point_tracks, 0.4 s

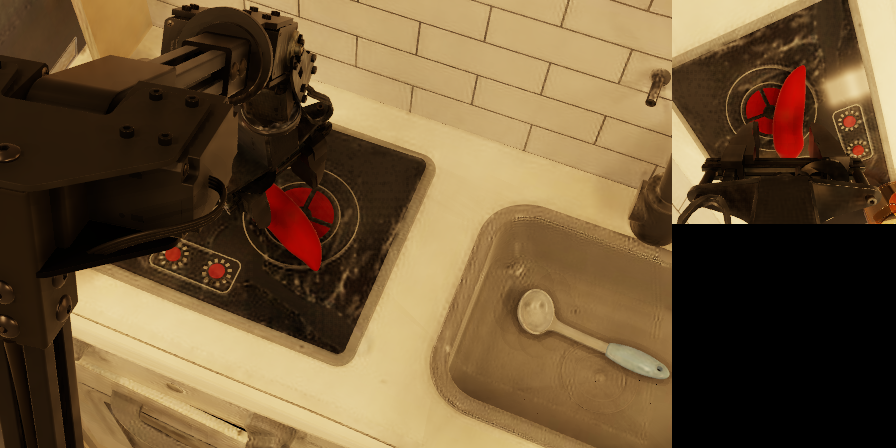R -41 -26 688, 0 49 87, -71 62 -35, 41. Camera 632, 0 -50 -86
0: (269.0, 87.0, 0.584)
1: (309.3, 163.7, 0.699)
2: (249.3, 213.8, 0.678)

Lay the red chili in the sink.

0: (270.3, 114.1, 0.608)
1: (307.2, 186.7, 0.722)
2: (252.8, 233.5, 0.701)
